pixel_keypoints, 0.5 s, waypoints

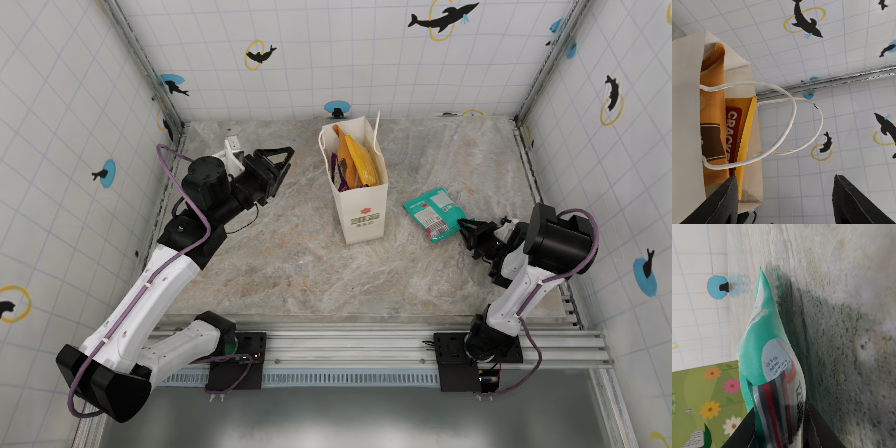R 351 0 1030, -46 -54 71, 20 71 67, 17. L -99 -129 739, 63 -60 49, 26 -44 -86, 44. Camera 943, -3 -49 -87

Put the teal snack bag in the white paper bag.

R670520424633475433633486429 L406453500453388496449418503
